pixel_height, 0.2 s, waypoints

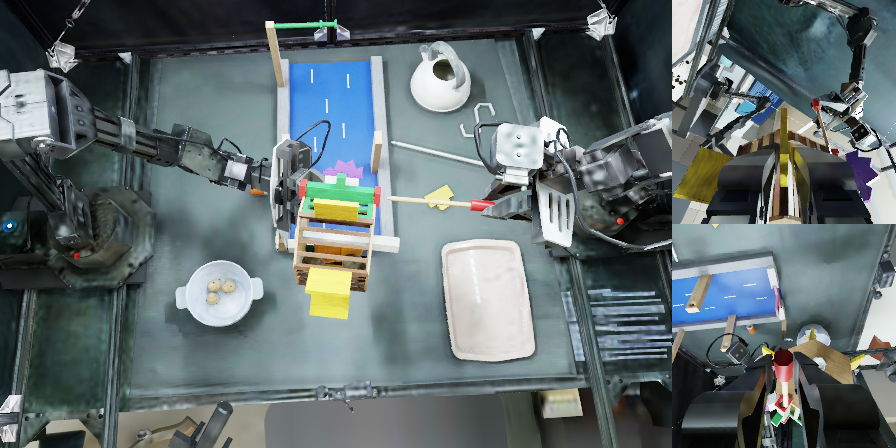R 194 635 235, -56 83 6, -12 -1 -99, 13. L -3 741 277, 93 -17 -34, 6 -81 58, 6. Camera 970, -1 95 32, 100 1 0

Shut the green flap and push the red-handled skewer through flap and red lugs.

R488205335500501501497 L339205229500500500494
